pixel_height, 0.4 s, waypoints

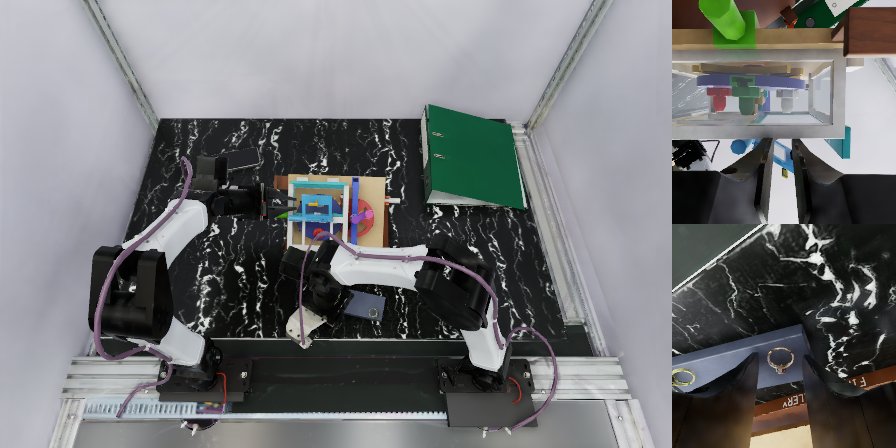R -14 938 340, -6 99 -10, -85 0 52, 35. L -113 787 523, 73 58 37, 3 -57 82, 16. Camera 968, -1 86 51, 100 1 0

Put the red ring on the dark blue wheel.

R334303029500500500497 L289203181500500500501
